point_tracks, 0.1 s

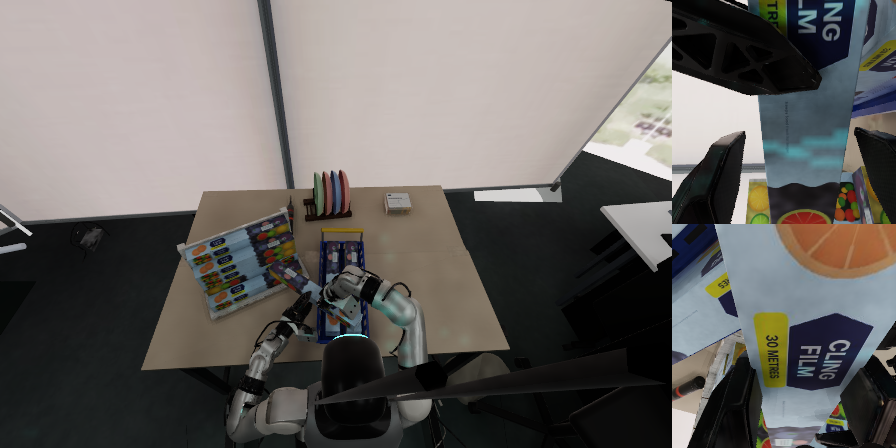R -36 229 907, -31 42 86, -57 64 -52, 38. L -81 228 913, 56 -64 53, -3 62 78, 61. Camera 1020, 2 -62 -79
0: (336.3, 290.8, 0.804)
1: (329.6, 292.4, 0.922)
2: (318.4, 307.1, 0.892)
10: (284.0, 331.2, 0.850)
11: (310.2, 304.1, 0.945)
12: (309.0, 292.8, 0.882)

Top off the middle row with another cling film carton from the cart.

0: (336.3, 290.8, 0.804)
1: (328.5, 293.9, 0.919)
2: (319.6, 305.6, 0.895)
10: (283.7, 331.3, 0.851)
11: (309.7, 302.0, 0.933)
12: (309.0, 295.4, 0.896)
